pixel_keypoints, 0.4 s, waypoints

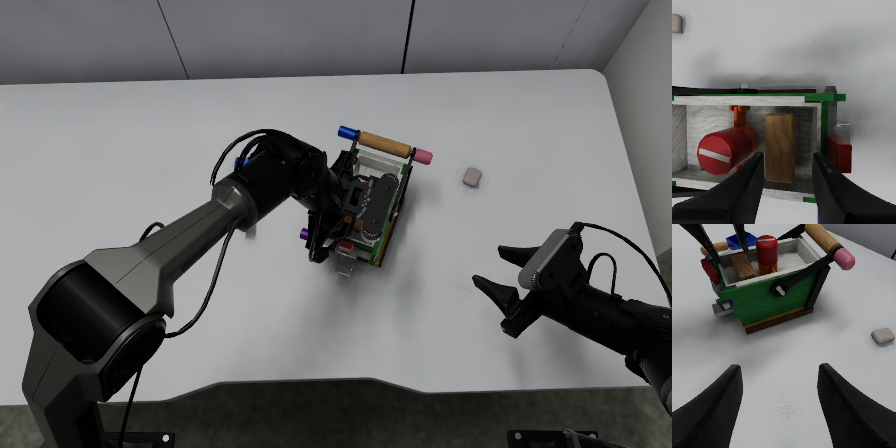R 216 60 737, -62 -31 72, 68 -68 29, 50. L 18 -8 800, 31 31 90, -34 92 -20, 34. Camera 853, -1 -40 -92

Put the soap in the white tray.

R740621500641595499674537500 L485443490507511493518465491
